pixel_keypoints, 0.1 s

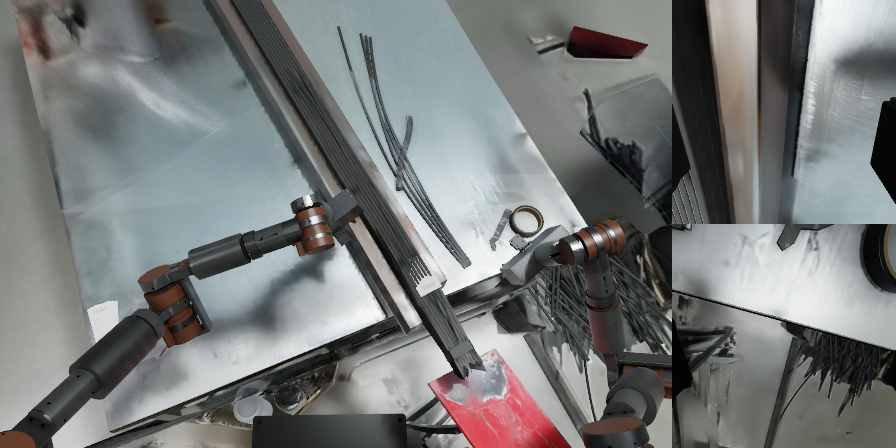R 432 78 1250, 2 10 99, 77 -64 5, 72. L 6 8 1245, 21 15 96, -80 59 8, 66. Camera 1315, -1 -37 -93

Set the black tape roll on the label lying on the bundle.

R701546500 L436445507431488498457458513
